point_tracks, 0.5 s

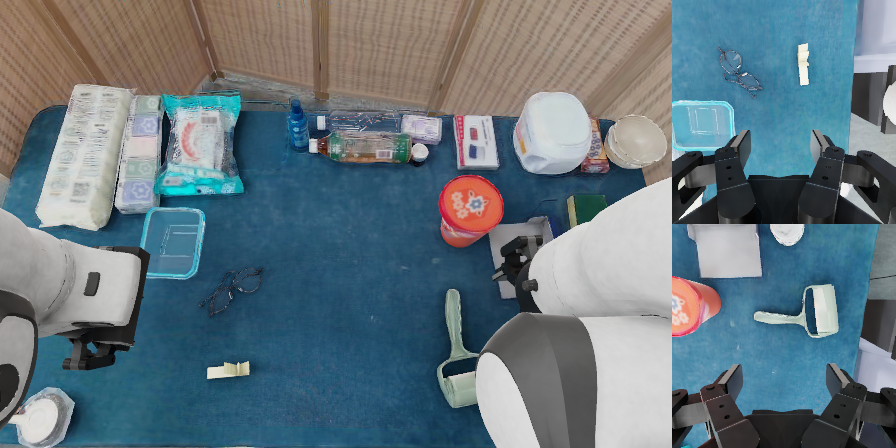R 216 107 536, -1 33 94, 6 94 -33, 74. L -268 120 548, 2 37 93, -3 93 -37, 53. Camera 844, 2 -36 -93
0: (556.8, 292.0, 0.423)
1: (501.9, 272.6, 0.551)
2: (516.6, 348.3, 0.521)
10: (71.5, 298.1, 0.437)
11: (120.8, 347.3, 0.535)
12: (132.8, 289.3, 0.562)

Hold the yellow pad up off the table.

0: (486.3, 291.1, 0.470)
1: (434.5, 272.1, 0.596)
2: (463.3, 337.5, 0.573)
10: (92.1, 343.2, 0.514)
11: (149.4, 375.0, 0.612)
12: (156.0, 327.0, 0.636)
